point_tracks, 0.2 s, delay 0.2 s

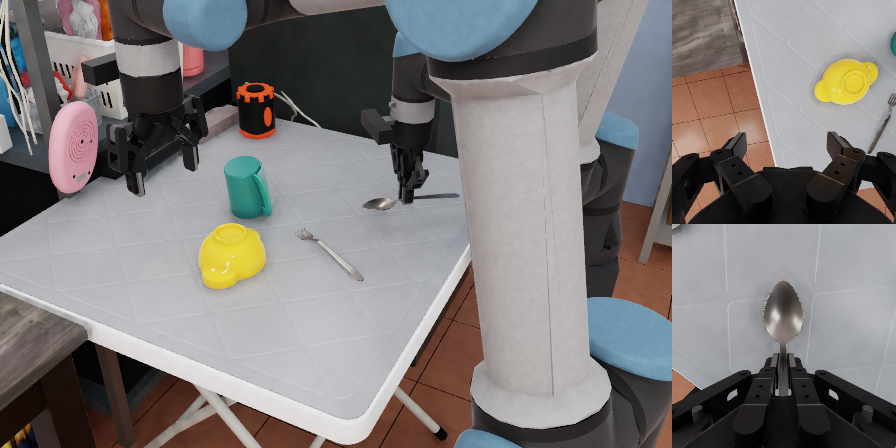R 130 -58 1279, -1 84 55, -30 -52 80, 9. L -232 -63 933, -1 84 54, 61 -42 67, 85. Camera 704, 1 -84 -54
0: (410.5, 133.8, 1.213)
1: (409.2, 196.4, 1.267)
2: (403.3, 188.8, 1.290)
10: (153.3, 93.8, 0.869)
11: (194.1, 163.5, 0.968)
12: (133.8, 192.5, 0.898)

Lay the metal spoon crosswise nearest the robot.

0: (407.5, 143.8, 1.185)
1: (407.6, 205.5, 1.244)
2: (399.6, 201.1, 1.257)
10: (153.2, 93.6, 0.868)
11: (194.1, 163.4, 0.968)
12: (133.6, 192.4, 0.897)
